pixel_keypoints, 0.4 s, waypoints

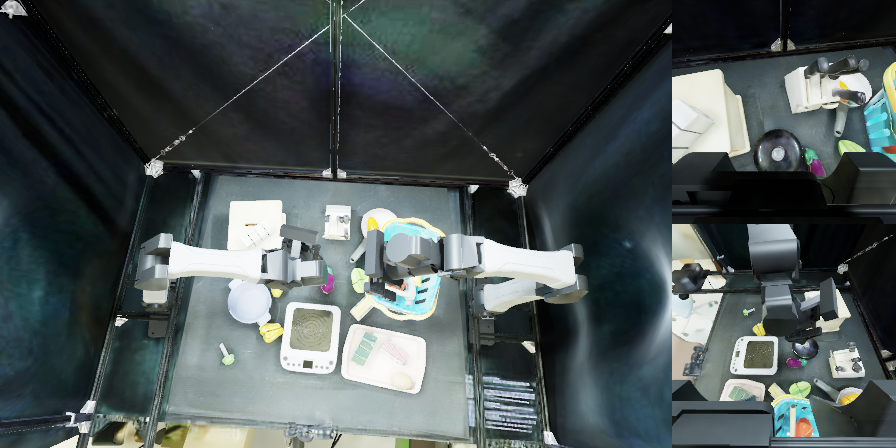R 84 123 968, -73 21 65, 8 -92 39, 74. L -91 115 1146, 18 -28 94, 97 22 -12, 47. Camera 1220, 1 -37 -93

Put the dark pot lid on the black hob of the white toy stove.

R580568500 L456591532475567532455560527
